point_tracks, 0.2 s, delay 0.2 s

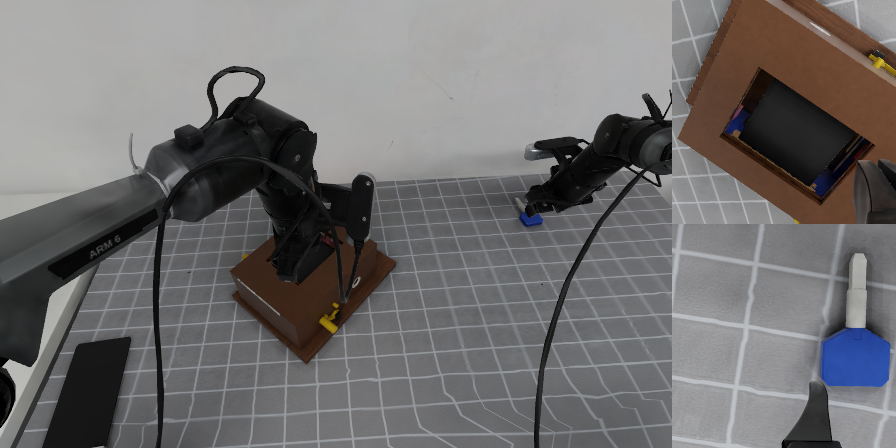R 408 -32 731, -3 42 91, 98 -17 11, 53. L -39 31 514, 7 47 88, -18 87 -45, 0. Camera 597, -3 -66 -75
0: (583.5, 174.6, 0.623)
1: (527.6, 211.0, 0.727)
2: (561.9, 204.8, 0.735)
10: (293.0, 200.9, 0.408)
11: (306.2, 253.5, 0.509)
12: (309.3, 240.4, 0.518)

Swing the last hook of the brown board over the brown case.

0: (583.5, 174.6, 0.622)
1: (527.5, 210.9, 0.727)
2: (562.0, 204.7, 0.735)
10: (311.1, 240.4, 0.378)
11: (311.3, 282.5, 0.483)
12: (319.0, 269.5, 0.491)
